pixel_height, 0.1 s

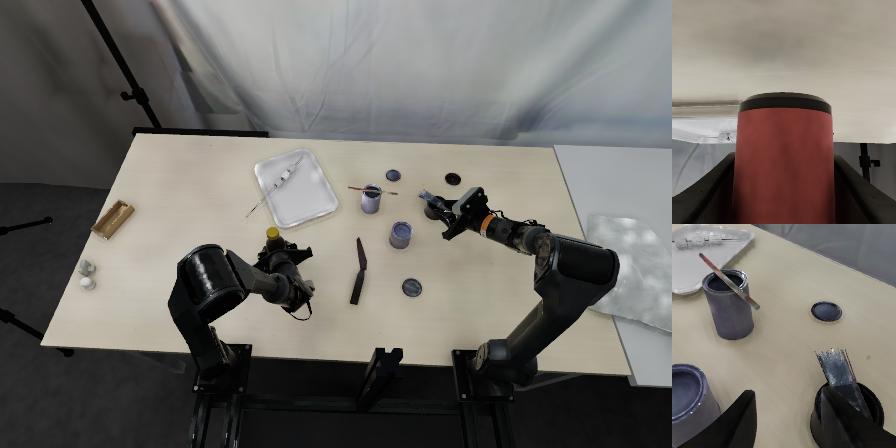R 287 812 536, -59 48 65, 72 -4 69, 35. L -158 861 441, -27 57 78, -95 -2 -31, 49. Camera 931, 0 86 52, 100 0 0

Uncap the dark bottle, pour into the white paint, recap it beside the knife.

R435212123494512497508 L284248082503506502457
